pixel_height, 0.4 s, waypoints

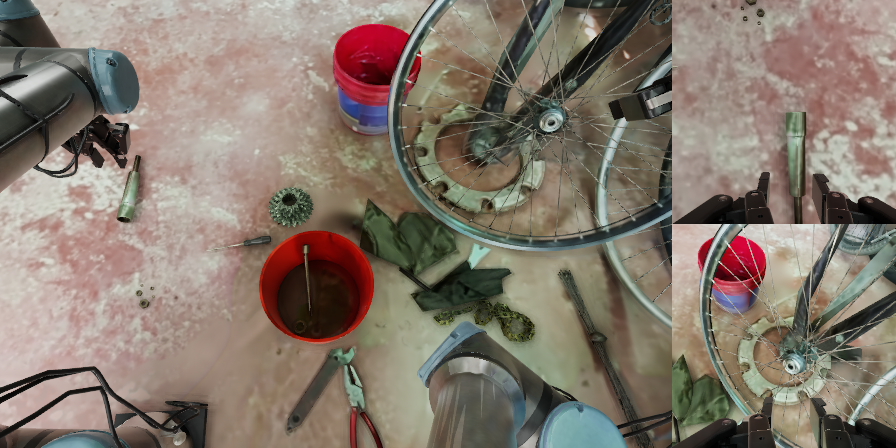R 363 338 321, -2 88 47, 92 -17 36, 34. L -431 629 427, -2 99 -10, -100 -2 -1, 40. Camera 765, 2 91 42, 100 -2 0

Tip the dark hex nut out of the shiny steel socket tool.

R636102428500500500501 L121180060487494497501
